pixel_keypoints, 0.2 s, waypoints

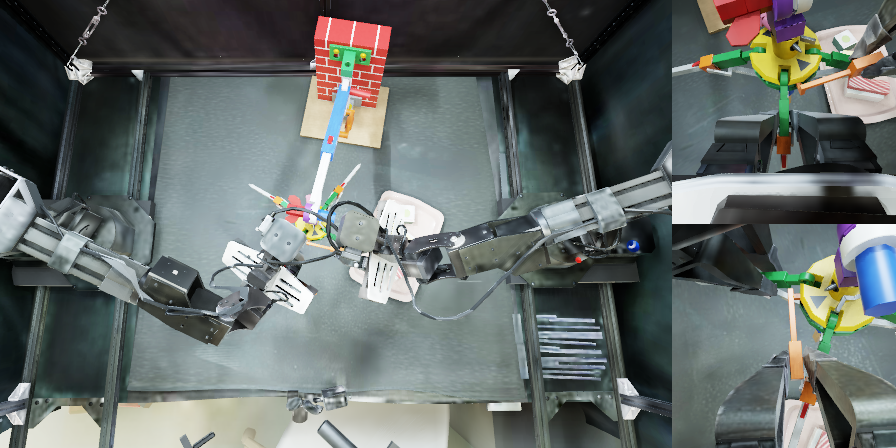R 6 43 670, -71 0 70, 23 -94 23, 7. L -73 46 692, 35 -37 86, 84 53 -11, 7. Camera 877, 1 -23 -97

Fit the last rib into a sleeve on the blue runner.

R562544500502547501505530499 L425579486463540496453532495
